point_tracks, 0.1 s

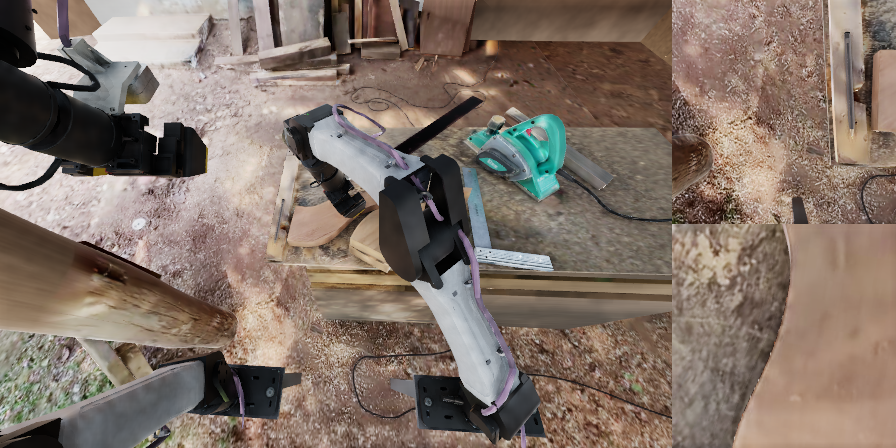R 21 -74 614, 33 29 90, 52 74 -43, 93. L -243 -84 335, 6 4 100, 100 1 -6, 94. Camera 545, -3 -52 -85
0: (327.3, 172.6, 0.507)
1: (333.0, 180.5, 0.639)
2: (356.7, 210.9, 0.590)
10: (57.7, 124.5, 0.216)
11: (201.6, 163.4, 0.332)
12: (123.4, 163.7, 0.339)

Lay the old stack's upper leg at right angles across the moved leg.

0: (327.7, 161.9, 0.474)
1: (330.0, 174.2, 0.607)
2: (361.3, 201.0, 0.559)
10: (57.6, 124.5, 0.216)
11: (201.6, 163.5, 0.332)
12: (123.4, 163.8, 0.339)
